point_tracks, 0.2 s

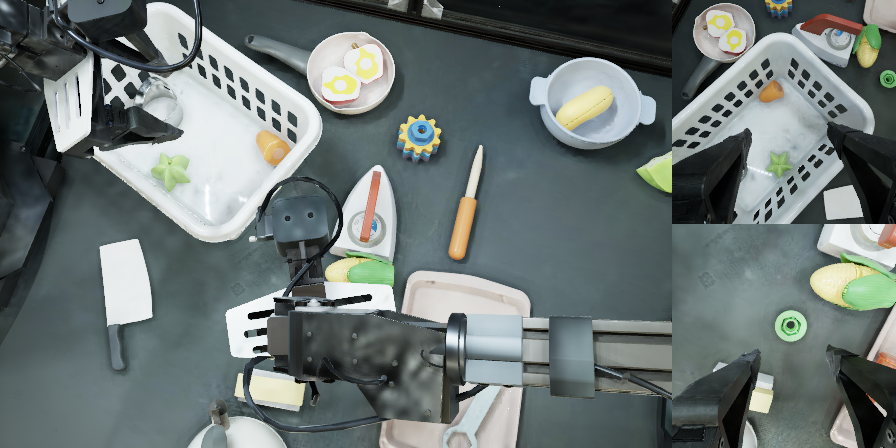R -24 98 639, -3 6 100, 99 -13 4, 49. L -162 -118 576, 61 13 78, 19 94 -30, 60. Camera 719, 0 -31 -95
0: (312.7, 329.2, 0.519)
1: (281.1, 320.7, 0.637)
2: (345.1, 311.6, 0.640)
10: (42.9, 58.2, 0.482)
11: (171.4, 138.2, 0.564)
12: (162.7, 65.1, 0.588)

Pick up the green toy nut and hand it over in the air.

0: (311.2, 329.0, 0.530)
1: (281.1, 320.6, 0.648)
2: (344.4, 312.5, 0.651)
10: (42.9, 58.2, 0.482)
11: (171.3, 138.5, 0.564)
12: (162.7, 65.0, 0.588)
